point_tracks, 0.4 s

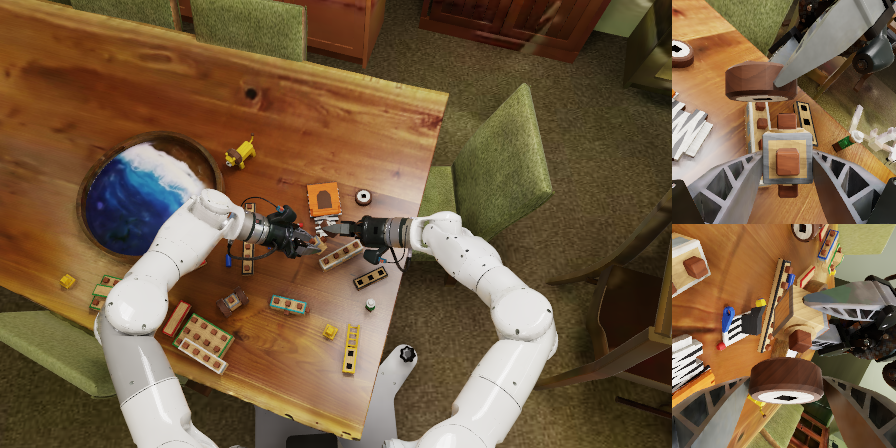R -11 15 1239, -91 -4 42, -41 -10 -91, 51. L -57 57 1238, 81 25 54, 31 59 -74, 31. Camera 1285, -1 -41 -91
0: (374.9, 231.8, 1.189)
1: (337.2, 230.8, 1.271)
2: (325.7, 228.5, 1.207)
10: (273.6, 235.1, 1.173)
11: (316.7, 252.2, 1.219)
12: (311.3, 240.0, 1.256)

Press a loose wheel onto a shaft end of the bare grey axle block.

0: (375.9, 236.0, 1.175)
1: (336.8, 235.3, 1.252)
2: (327.2, 233.5, 1.199)
10: (273.7, 235.1, 1.173)
11: (316.2, 250.7, 1.223)
12: (312.0, 241.4, 1.252)
